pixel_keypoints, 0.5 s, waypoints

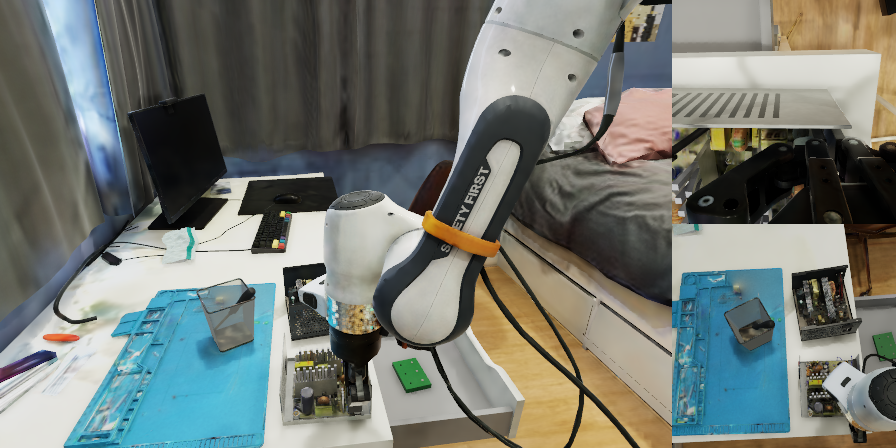R 30 284 605, 2 91 40, 8 40 -91, 4. Camera 535, -2 -92 -40

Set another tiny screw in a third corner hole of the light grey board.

R518679502518760497520775505
